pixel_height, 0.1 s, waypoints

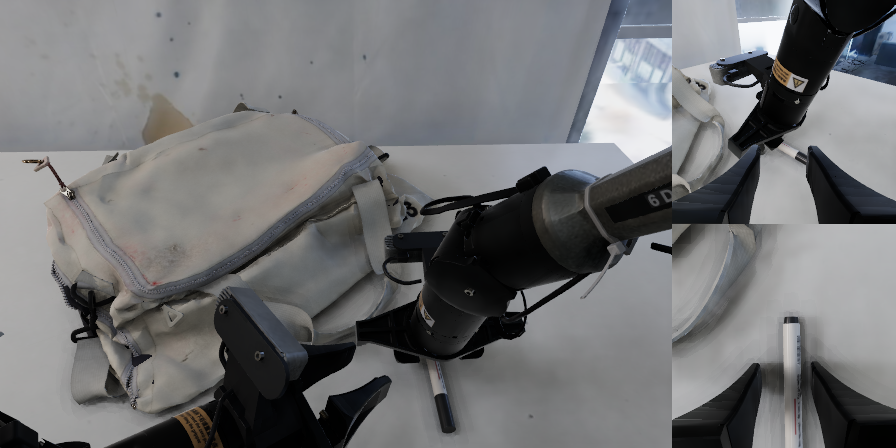R 97 434 315, -1 94 33, 100 -1 6, 37. L 15 339 221, 76 27 59, 62 0 -79, 36. Camera 449, -1 63 78, 100 1 0

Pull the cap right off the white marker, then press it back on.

R429352008500501501463 L358374111500500500499
